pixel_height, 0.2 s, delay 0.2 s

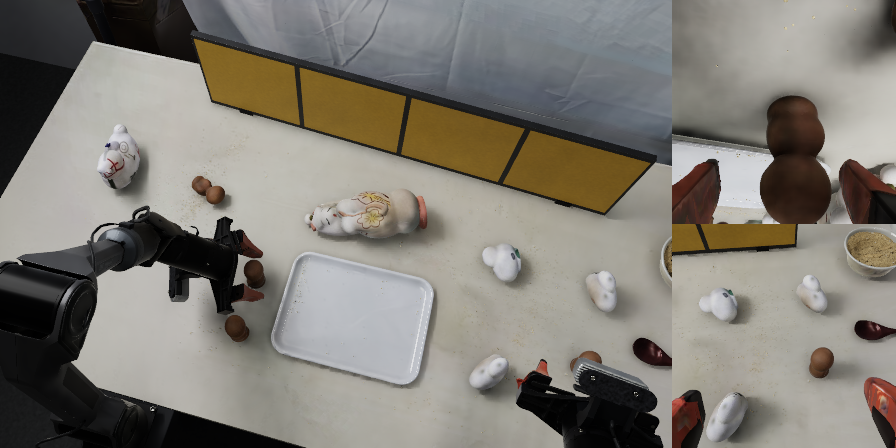R 318 757 132, 29 66 69, 93 -2 -37, 99. L -142 935 349, 59 80 5, -9 1 100, 68. Camera 985, 0 90 43, 100 0 0

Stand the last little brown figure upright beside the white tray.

R582384228500500500501 L250273061500501499501
